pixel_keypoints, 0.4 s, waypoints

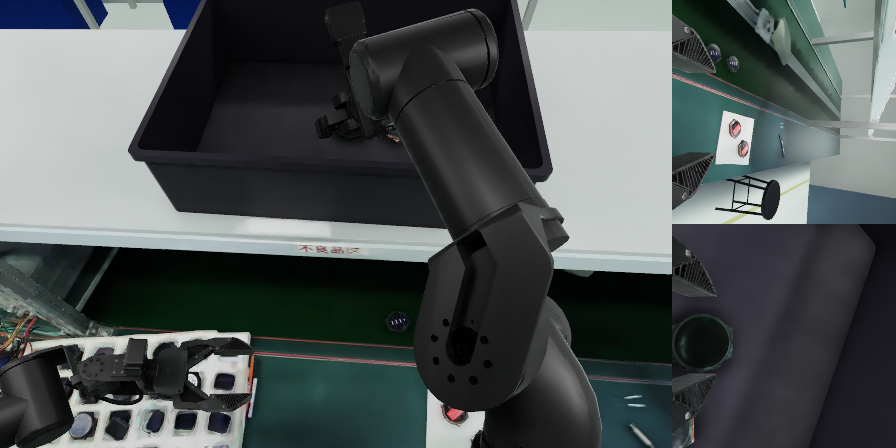R 23 -176 738, -16 -5 99, 94 -32 14, 70. L -149 263 743, 97 7 22, 7 83 -55, 73. Camera 1017, -6 -54 -84

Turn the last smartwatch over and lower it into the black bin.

R562298214492316244555283257 L345723500415766498417681502
